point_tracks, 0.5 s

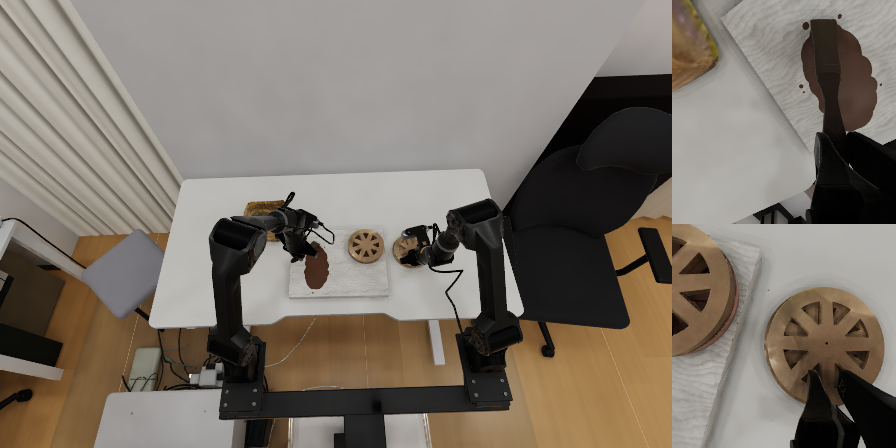R 270 108 1227, -8 11 99, 97 -24 11, 22. L -119 98 1153, 2 52 85, 86 43 -28, 19. Camera 1166, -3 -51 -86
0: (427.3, 255.1, 1.108)
1: (409.7, 257.3, 1.225)
2: (421.3, 254.3, 1.229)
10: (294.5, 236.2, 1.051)
11: (303.9, 257.6, 1.147)
12: (293.7, 252.0, 1.158)

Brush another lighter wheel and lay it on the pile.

0: (428.5, 255.3, 1.115)
1: (411.0, 257.6, 1.232)
2: (422.5, 254.9, 1.236)
10: (294.5, 236.3, 1.050)
11: (301.4, 256.2, 1.150)
12: (296.2, 253.4, 1.156)
